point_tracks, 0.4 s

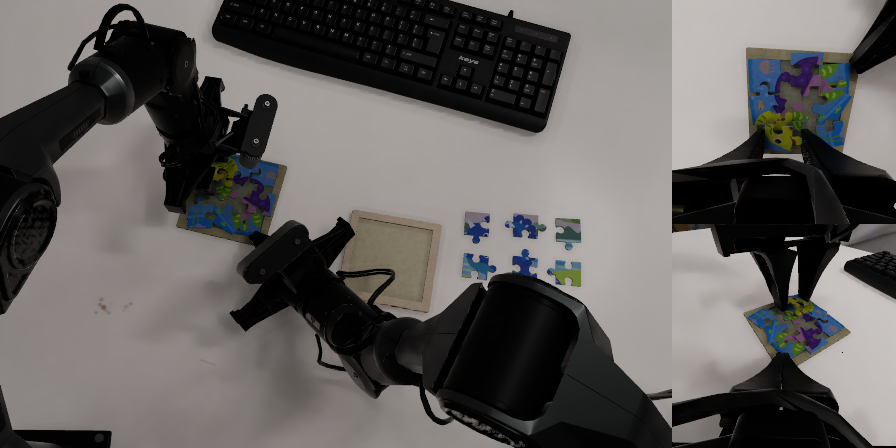R -88 23 880, -58 -44 69, 74 -64 21, 0. L -150 -63 903, 8 38 92, -22 91 -36, 37. Camera 852, -1 -33 -94
0: (319.0, 295.4, 0.797)
1: (254.7, 249.1, 0.878)
2: (267.6, 238.1, 0.882)
10: (184.6, 120.7, 0.792)
11: (204.6, 192.5, 0.893)
12: (217.7, 150.5, 0.913)

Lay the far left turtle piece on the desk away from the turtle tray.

0: (318.9, 295.1, 0.797)
1: (254.6, 249.0, 0.878)
2: (267.5, 237.9, 0.882)
10: (178.5, 110.4, 0.779)
11: (201.1, 180.8, 0.882)
12: (213.7, 139.2, 0.900)
